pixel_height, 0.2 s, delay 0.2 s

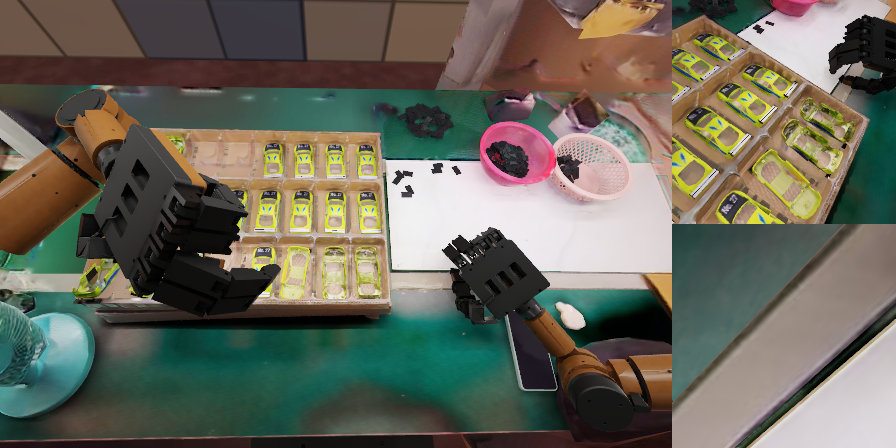R 320 759 239, -1 93 36, 5 36 -93, 39, tips -97 -78 145, -97 -115 149, -73 -133 148, -37 -90 43, -19 -109 34. L -126 419 122, 49 87 2, 85 -47 -24, 67, tips -95 70 152, -115 139 154, -91 159 152, -37 90 43, -19 109 34. Camera 776, 2 91 41, 100 -3 0

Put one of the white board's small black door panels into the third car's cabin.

R456263017500500500499t500500500i500500500m499499500r500500500l500500500 L234270356500500500499t501500500i499501500m500500500r500500500l500500500
